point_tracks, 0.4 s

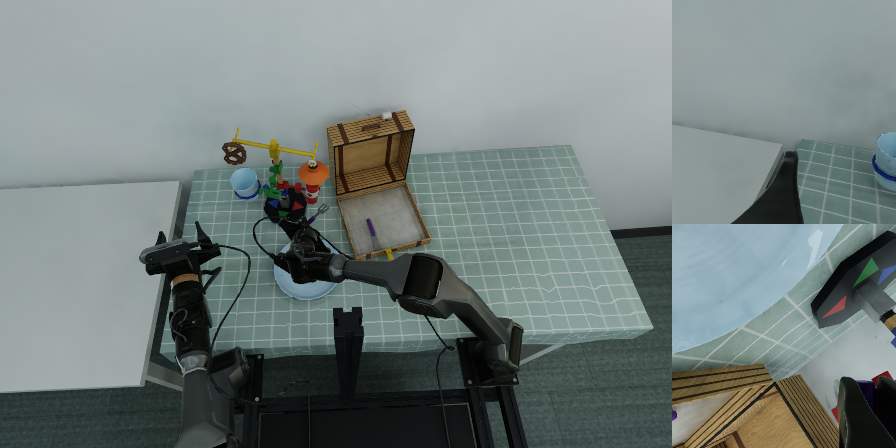R -83 10 1005, -10 -33 94, -78 -56 -28, 10. L -332 19 827, -33 -74 59, 94 -28 18, 69. Camera 981, -2 -50 -87
0: (305.1, 245.6, 0.893)
1: (308.9, 231.2, 1.010)
2: (299.5, 224.6, 1.001)
10: (186.3, 278.9, 0.757)
11: (201.7, 227.0, 0.835)
12: (159.5, 238.6, 0.820)

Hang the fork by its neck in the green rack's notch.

0: (292.2, 248.4, 0.887)
1: (293.7, 225.8, 0.996)
2: (286.2, 224.0, 0.990)
10: (186.4, 278.9, 0.757)
11: (201.9, 226.9, 0.835)
12: (159.3, 238.7, 0.819)
